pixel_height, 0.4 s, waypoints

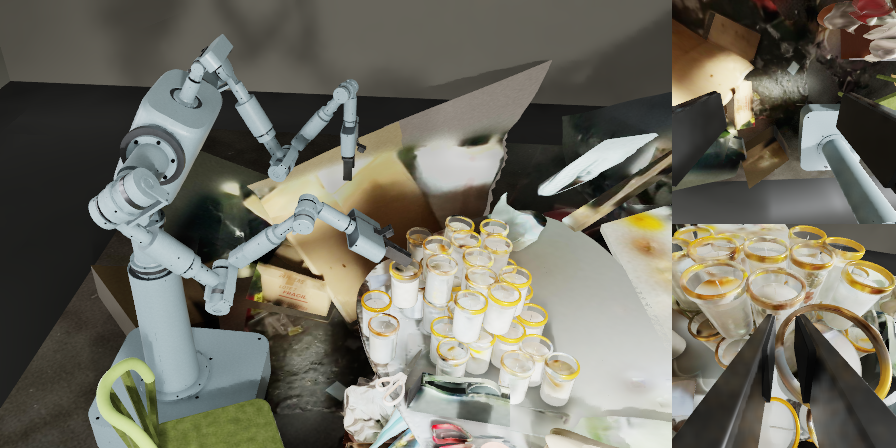R 181 1063 1394, 82 58 2, 7 -6 -100, 14. L 45 1164 2031, 0 100 -3, -12 -3 -99, 88. Camera 1325, 0 56 83, 100 0 0

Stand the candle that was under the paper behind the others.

R411294143500500499486 L349171161500500500500
